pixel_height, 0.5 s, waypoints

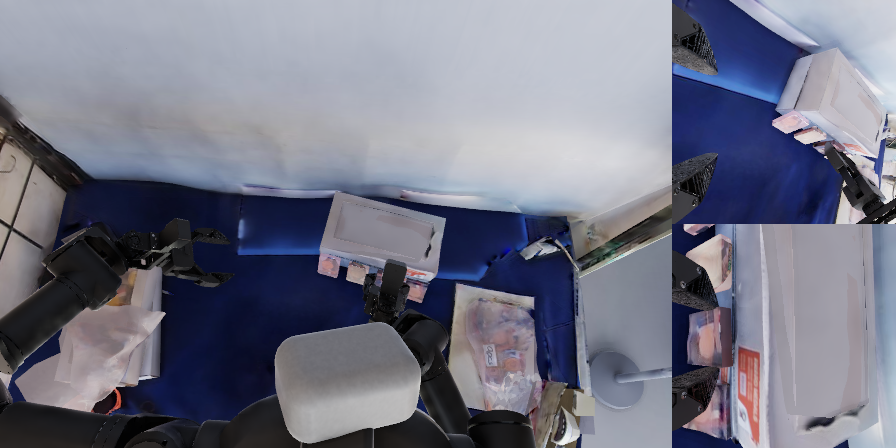R 143 1179 327, 17 76 62, 96 1 -27, 56. L -239 1067 346, 71 68 15, 21 0 -98, 77. Camera 1240, 1 93 38, 100 -1 0

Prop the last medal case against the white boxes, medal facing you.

R387279057500499500458 L231258173500500500501
